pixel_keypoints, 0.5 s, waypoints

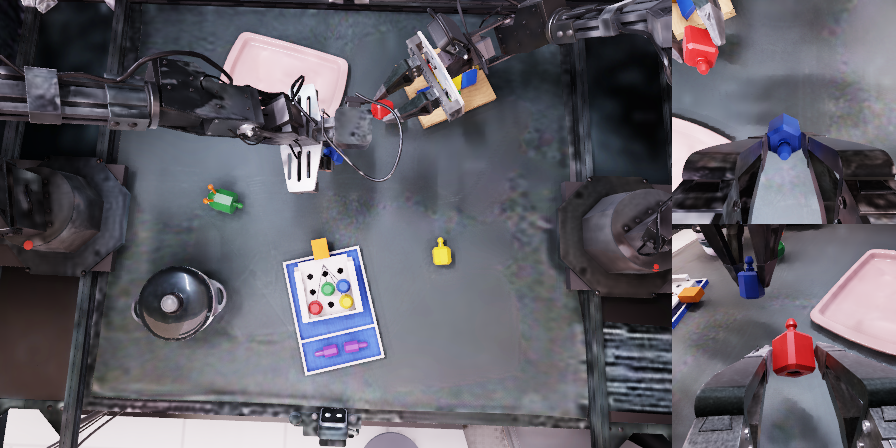R 82 -195 681, -88 44 18, -39 -88 28, 31. L -10 -114 662, 44 8 89, 0 100 -9, 26. Camera 708, 0 -15 -99

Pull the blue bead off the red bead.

R614272500554342502543311498 L495375498503430514504399516
